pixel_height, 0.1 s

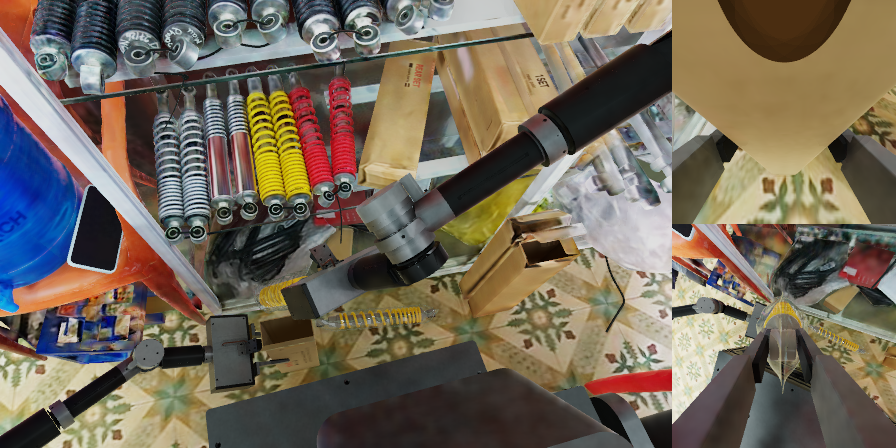R -37 661 226, -42 88 22, 81 26 52, 21. L -125 1026 202, 86 47 18, 20 0 -98, 52. Camera 1210, 0 89 45, 100 0 0

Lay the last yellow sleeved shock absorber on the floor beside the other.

R324285489513473495489 L281348183500500500490
